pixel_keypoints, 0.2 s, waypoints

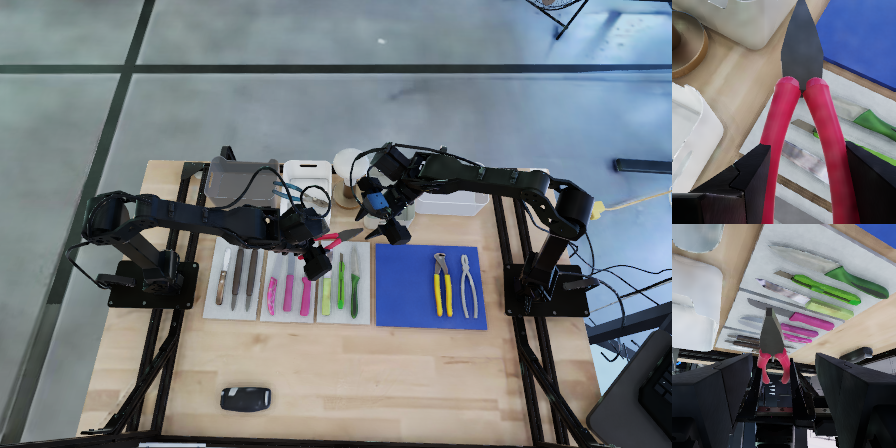R 68 8 958, -61 56 56, 42 83 -38, 50. L -32 49 968, 56 12 82, 41 82 -39, 36. Camera 1024, 0 -43 -90

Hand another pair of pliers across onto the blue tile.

R561461500521488499531521502 L458525500491536507488526492
